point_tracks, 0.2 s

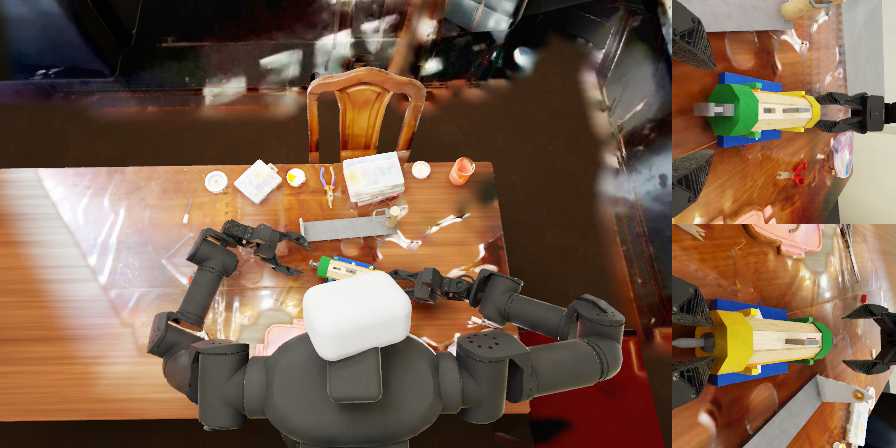R 156 183 1271, -79 -1 61, 25 -91 32, 27. L -91 113 1269, 84 37 39, -26 91 -32, 74. Camera 1325, 0 -33 -94
0: (421.4, 286.6, 1.198)
1: (384.4, 290.1, 1.264)
2: (387.7, 275.5, 1.279)
10: (271.9, 246.9, 1.222)
11: (302.3, 274.9, 1.254)
12: (310.8, 246.4, 1.284)

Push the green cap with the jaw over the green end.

0: (421.4, 286.6, 1.198)
1: (384.4, 290.2, 1.264)
2: (387.7, 275.4, 1.279)
10: (271.4, 246.8, 1.222)
11: (301.9, 274.8, 1.254)
12: (310.3, 246.1, 1.285)
